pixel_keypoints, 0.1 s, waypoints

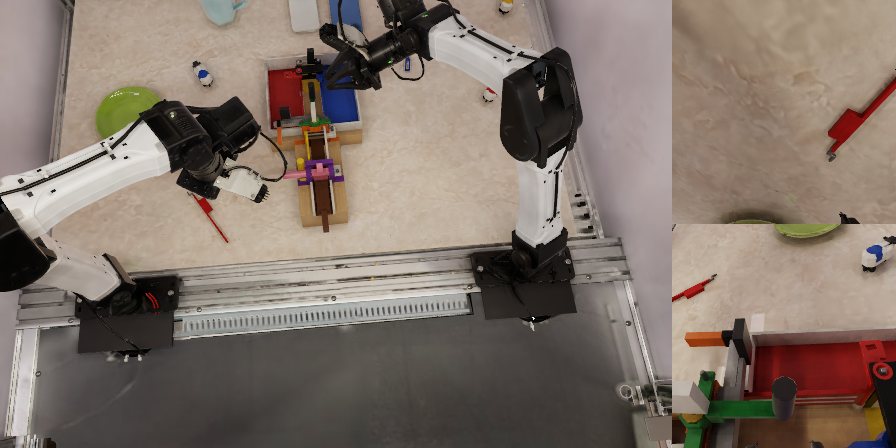R -9 -284 885, -85 31 43, -10 -89 44, 24. L -229 -95 843, -13 5 99, -43 90 -10, 49. Camera 912, 0 -28 -96

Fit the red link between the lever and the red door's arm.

R550241500497296501494275499 L352419503354464501382422505
